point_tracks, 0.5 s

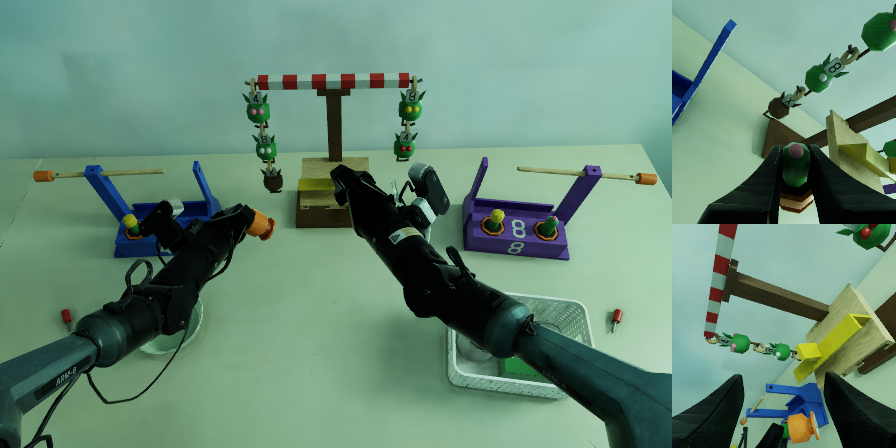R 23 -51 642, -41 -57 71, 44 56 70, 63. L -164 -13 711, 24 -52 82, 71 -48 -51, 21. Camera 766, -2 -56 -83
0: (393.5, 237.5, 0.556)
1: (339.1, 170.6, 0.612)
2: (363.0, 205.6, 0.671)
10: (197.4, 259.8, 0.612)
11: (242.0, 209.8, 0.700)
12: (227.0, 222.3, 0.721)

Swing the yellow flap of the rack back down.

0: (390.7, 186.2, 0.574)
1: (323.6, 147.2, 0.640)
2: (363.7, 167.6, 0.691)
10: (164.7, 235.2, 0.632)
11: (206.2, 202.5, 0.738)
12: (190.8, 207.4, 0.745)
